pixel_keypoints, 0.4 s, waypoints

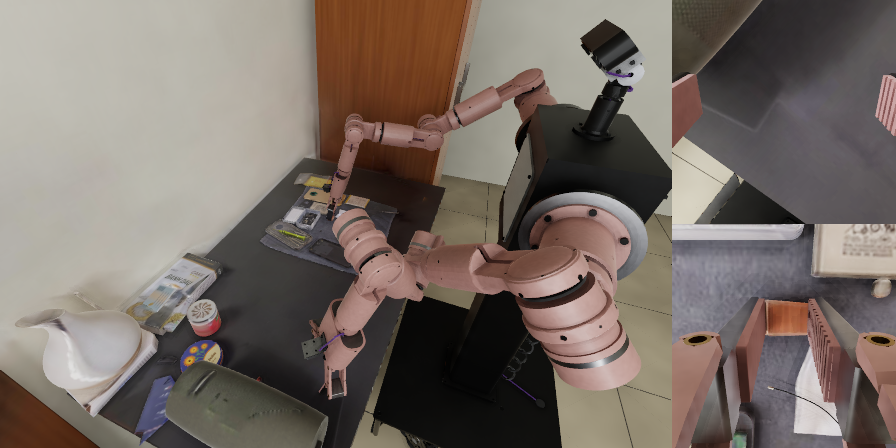R -18 -37 1214, -23 71 67, 33 -59 74, 23. L -36 287 647, -29 69 67, -28 -73 63, 81. Camera 759, 0 -78 -63

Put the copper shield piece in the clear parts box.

R502447502492492497497478507 L499676500
